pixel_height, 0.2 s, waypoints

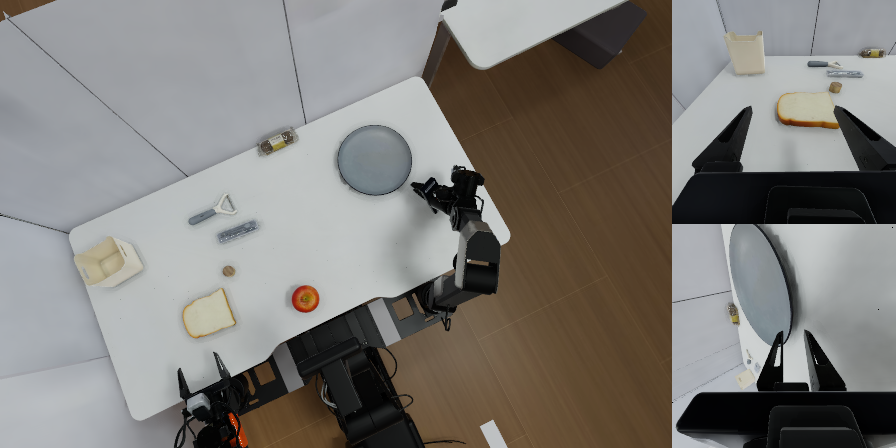R 217 1198 349, -57 64 52, 48 77 -42, 24. L -369 1149 -137, -41 8 91, 91 -1 41, 94. Camera 1252, -1 98 20, 100 1 0

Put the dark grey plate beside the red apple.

R413187048499500500499
